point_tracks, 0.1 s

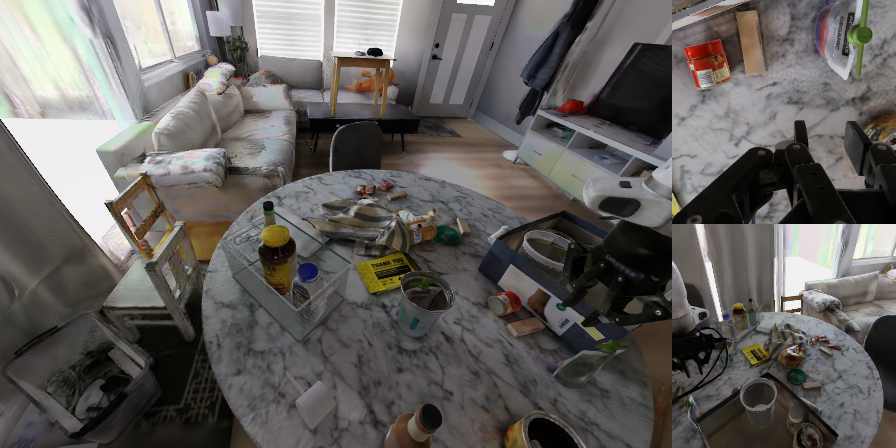R 385 136 407, -5 80 60, 13 60 -79, 33. Camera 515, 5 -78 -62
0: (638.6, 254.9, 0.335)
1: (567.3, 296.6, 0.428)
2: (597.1, 325.9, 0.386)

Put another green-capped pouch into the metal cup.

0: (677.1, 264.8, 0.321)
1: (591.4, 302.3, 0.418)
2: (627.9, 337.0, 0.373)
